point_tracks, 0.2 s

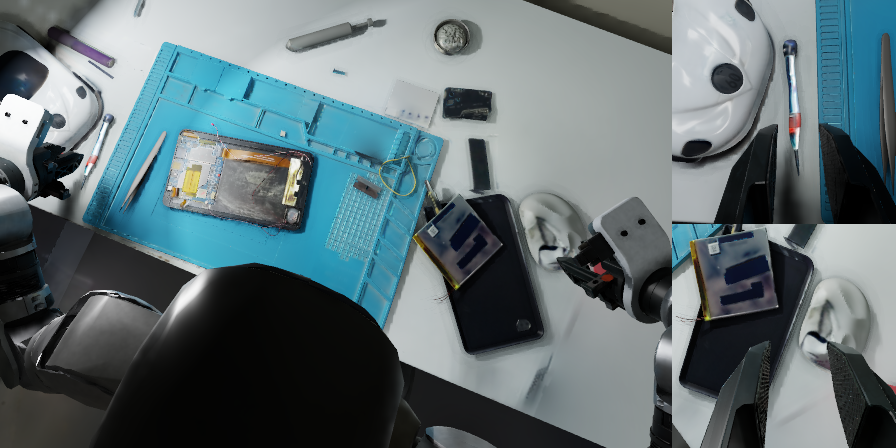R 271 35 567, -27 -27 92, 85 -52 10, 31. L -350 -95 662, 16 -38 91, 93 37 -1, 22. Camera 709, 0 -16 -99
0: (670.8, 298.6, 0.457)
1: (558.2, 266.8, 0.565)
2: (594.3, 243.0, 0.570)
10: (-1.2, 178.9, 0.553)
11: (84.2, 158.0, 0.662)
12: (54.6, 146.0, 0.662)

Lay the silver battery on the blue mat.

0: (670.6, 298.6, 0.457)
1: (557.7, 267.2, 0.565)
2: (594.3, 243.0, 0.570)
10: (-8.4, 175.6, 0.544)
11: (78.6, 152.6, 0.653)
12: (47.1, 139.9, 0.652)
